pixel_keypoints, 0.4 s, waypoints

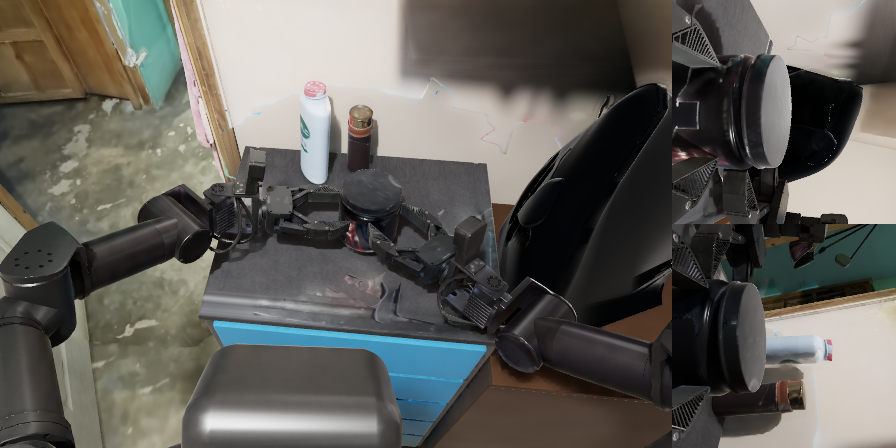R 93 -14 929, -63 -56 53, 77 -43 47, 85. L 21 -25 955, 98 3 20, 12 71 -70, 80. Camera 867, 0 -57 -82

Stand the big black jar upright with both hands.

R592550510529512510564477504 L456484508518512510512462501
